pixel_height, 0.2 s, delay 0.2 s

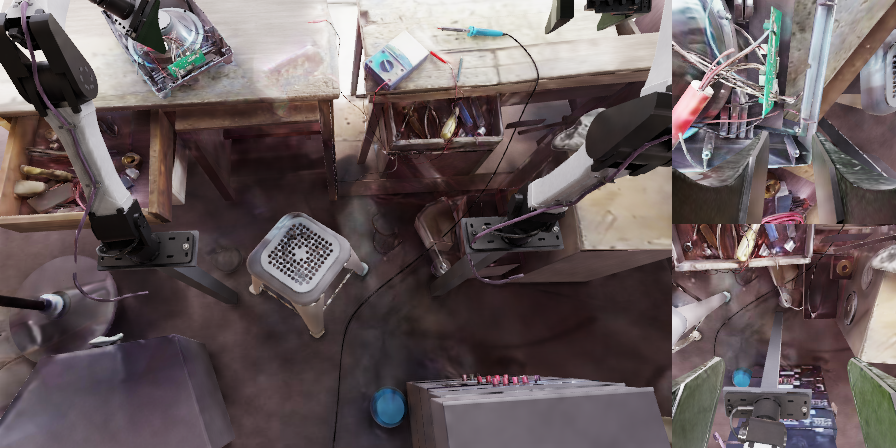R 408 516 549, -4 88 46, 100 1 7, 87. L -412 693 683, 50 85 19, 66 -22 -72, 29. Camera 826, -1 94 33, 100 1 0

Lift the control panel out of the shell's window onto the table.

R576022310 L165040123508503485501
